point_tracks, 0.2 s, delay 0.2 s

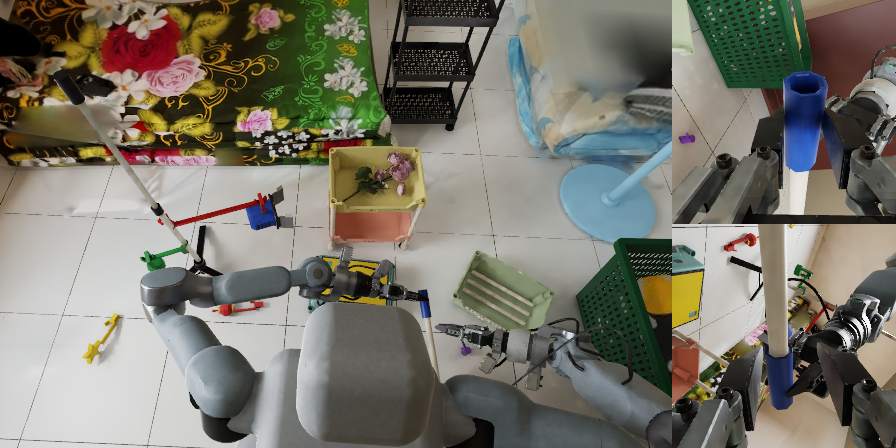R 267 261 1062, -88 -12 46, -45 -9 -89, 37. L 228 197 1098, 97 23 11, 16 -21 -97, 23. Camera 1535, 2 -45 -89
0: (490.9, 338.8, 1.007)
1: (443.8, 325.6, 1.088)
2: (438.5, 328.4, 1.037)
10: (379.3, 289.4, 1.085)
11: (426.1, 298.8, 1.077)
12: (420.2, 299.4, 1.119)

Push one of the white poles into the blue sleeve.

0: (499.2, 340.9, 0.994)
1: (451.1, 327.7, 1.077)
2: (445.9, 330.6, 1.026)
10: (379.3, 289.4, 1.085)
11: (424.5, 299.0, 1.088)
12: (421.8, 299.3, 1.108)
